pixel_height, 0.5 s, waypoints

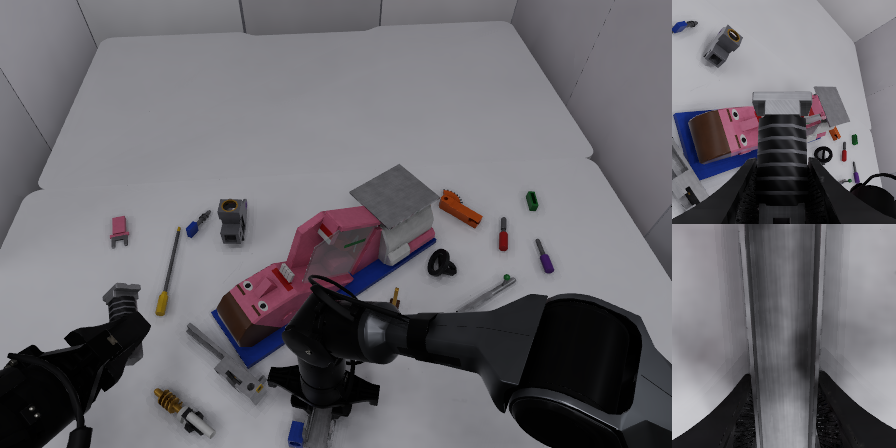R -16 673 221, 0 100 -6, 98 -1 -19, 30. L -200 409 202, 33 46 82, 70 -70 11, 24. Camera 688, 0 77 64, 100 0 0

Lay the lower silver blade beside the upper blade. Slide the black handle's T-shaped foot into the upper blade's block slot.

R325406015500501500513 L126333279500500500476
